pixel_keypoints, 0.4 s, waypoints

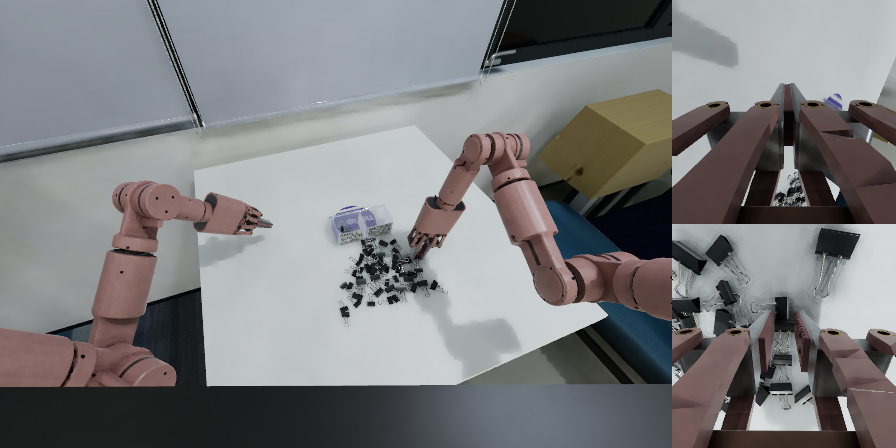R 218 79 777, -12 66 75, 99 3 13, 17. L -186 -1 774, 47 13 87, 52 -84 -15, 0. Base. Camera 658, -1 -66 -75

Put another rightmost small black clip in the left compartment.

R592483457570529467582528467 L396490500433495500429504500 B500500500
